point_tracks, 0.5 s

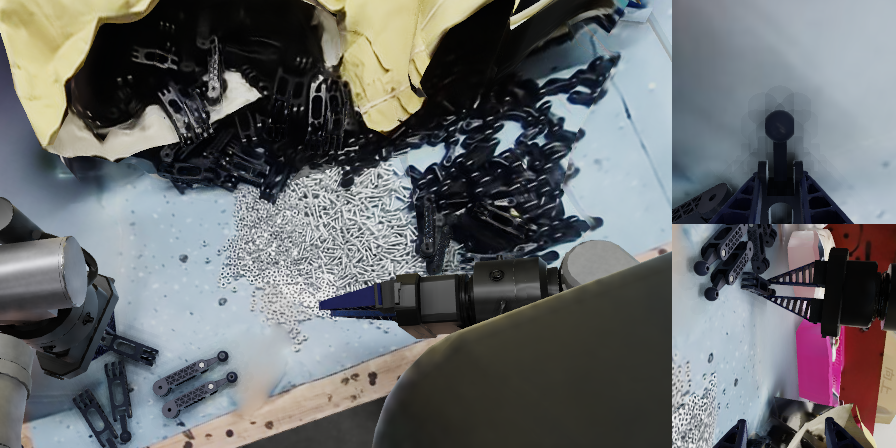R -3 96 882, -95 15 27, -31 -28 -91, 40. L -287 144 981, 0 31 95, 32 -90 30, 20. Camera 998, 0 -31 -95
0: (438.8, 296.4, 0.849)
1: (341.1, 314.9, 0.909)
2: (324.5, 305.4, 0.855)
10: (75.5, 320.2, 0.867)
11: (112.2, 324.2, 0.987)
12: (98.8, 354.8, 0.975)

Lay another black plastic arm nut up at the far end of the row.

0: (438.8, 296.5, 0.849)
1: (341.1, 314.9, 0.909)
2: (324.4, 305.3, 0.854)
10: (90.5, 311.1, 0.826)
11: (131.1, 320.1, 0.944)
12: (123.5, 343.6, 0.936)
